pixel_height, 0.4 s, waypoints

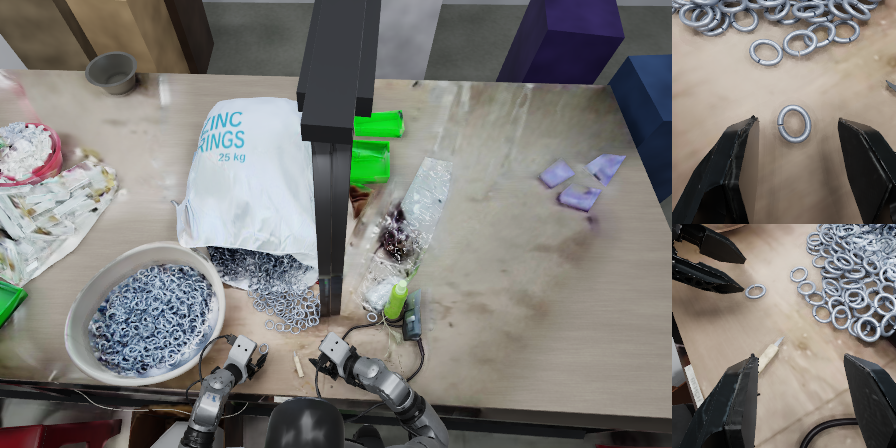R -36 1063 232, -72 56 41, 54 8 84, 46. L -193 1127 249, 39 65 65, 87 -3 -50, 43. Camera 1168, 1 88 48, 100 -1 0

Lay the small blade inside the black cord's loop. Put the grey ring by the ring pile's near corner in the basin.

R298365056500502482499 L256348046502499501500
